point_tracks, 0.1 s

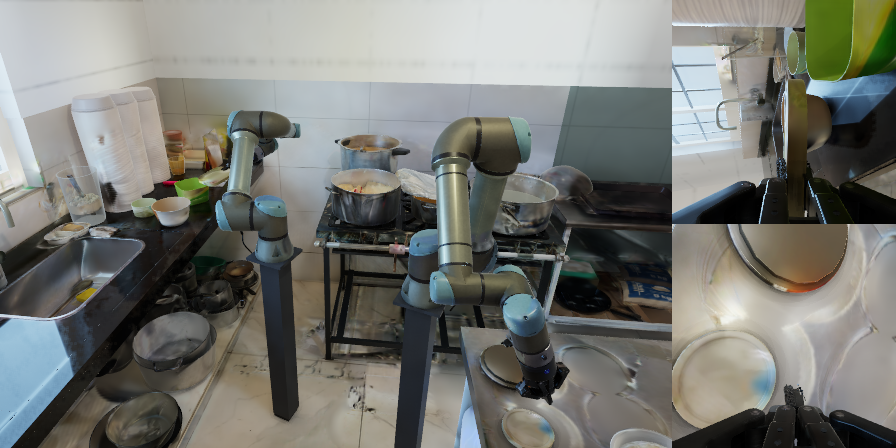R 504 413 1058, 41 77 50, 88 -47 1, 1. L -541 -264 2181, -67 52 -53, 21 82 54, 13. Camera 947, 0 -89 -45
0: (538.4, 367.0, 0.998)
1: (543.9, 399.6, 1.058)
2: (551.5, 395.4, 1.058)
10: (244.8, 159.5, 2.245)
11: (227.0, 173.3, 2.190)
12: (224.7, 167.4, 2.173)

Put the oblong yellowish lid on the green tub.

0: (538.4, 366.9, 0.998)
1: (543.9, 399.5, 1.058)
2: (551.3, 395.5, 1.058)
10: (234.1, 160.2, 2.278)
11: (215.5, 173.0, 2.226)
12: (214.1, 169.6, 2.214)
